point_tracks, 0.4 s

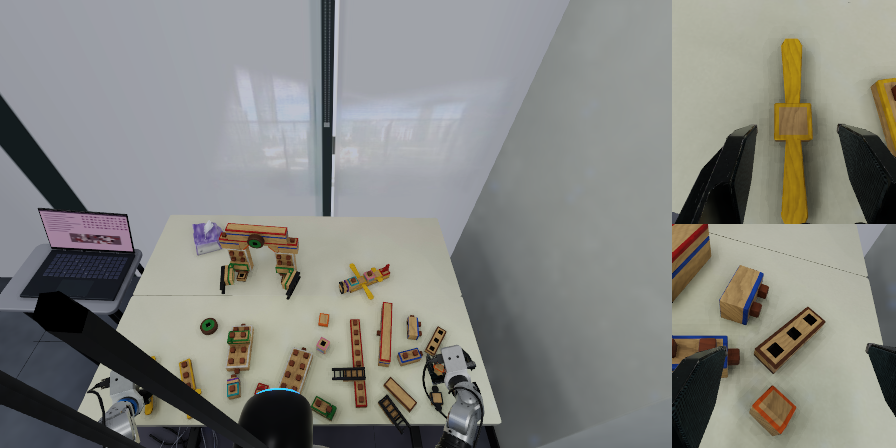R 301 360 901, -2 -32 95, 97 -24 -6, 82. L -514 430 862, -23 0 97, 95 -20 23, 49. Camera 1000, 2 -68 -73
0: (460.7, 388.2, 0.787)
1: (426.1, 357.7, 0.904)
2: (462.4, 349.8, 0.898)
10: (124.2, 411.0, 0.745)
11: (156.4, 381.7, 0.870)
12: (128.3, 389.9, 0.854)

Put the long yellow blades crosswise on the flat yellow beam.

10: (130.0, 410.4, 0.772)
11: (160.2, 382.2, 0.897)
12: (133.4, 390.1, 0.882)
